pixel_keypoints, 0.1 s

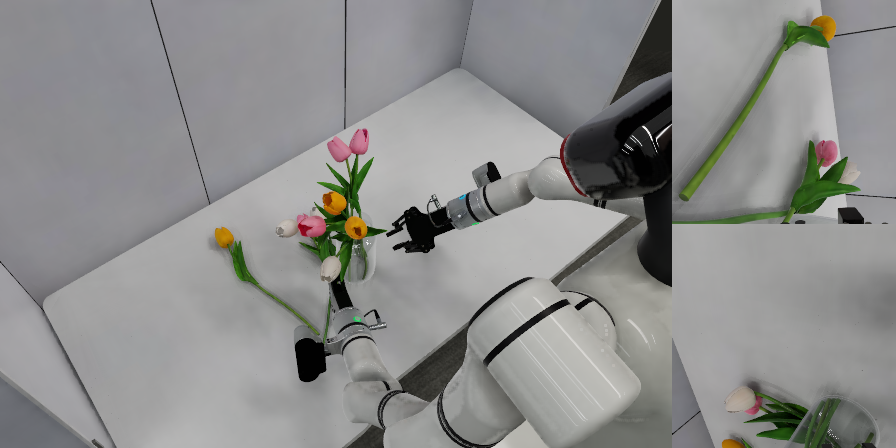R 122 29 1127, -71 33 63, 44 90 2, 25. L -9 100 1112, -23 -50 84, -8 -85 -53, 0. Camera 1021, 0 -59 -80

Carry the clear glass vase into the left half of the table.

R594490505544505513553536509 L513608516491556516493569515
